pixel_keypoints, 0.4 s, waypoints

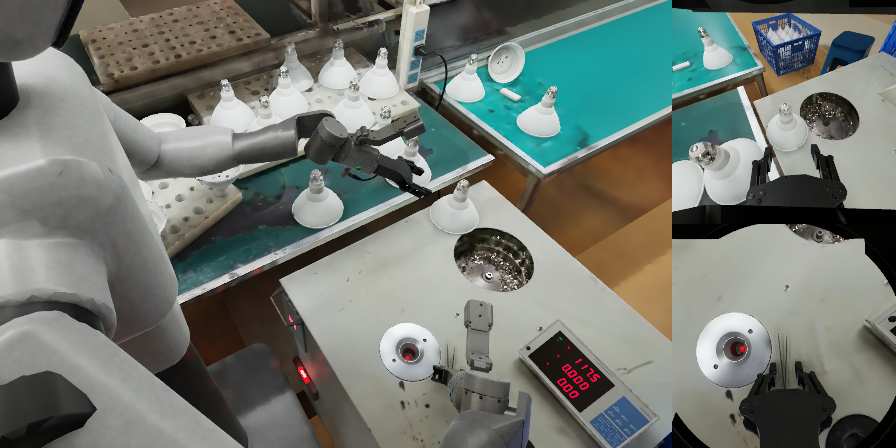R 219 280 810, 11 17 98, 98 15 -14, 29. L 191 -94 955, 84 26 48, 13 76 -63, 59. Camera 811, 0 -64 -77

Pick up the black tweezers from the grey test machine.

R626741501603719500626726501 L562427508609467511595428515
